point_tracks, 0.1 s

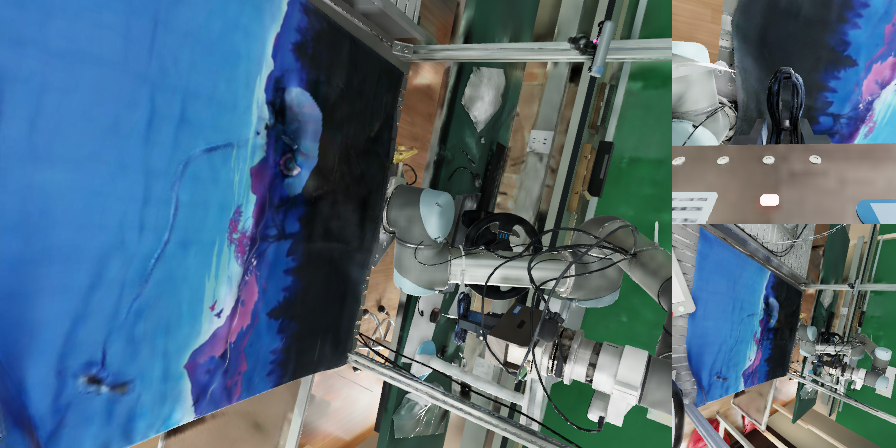R 241 176 828, -78 -20 59, -62 21 -76, 29. Camera 577, 79 20 -58
0: (533.6, 341.6, 0.758)
1: (471.1, 314.0, 0.847)
2: (460.6, 323.7, 0.810)

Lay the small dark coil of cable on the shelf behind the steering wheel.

0: (566.2, 340.4, 0.784)
1: (499.4, 317.0, 0.861)
2: (496.0, 320.3, 0.846)
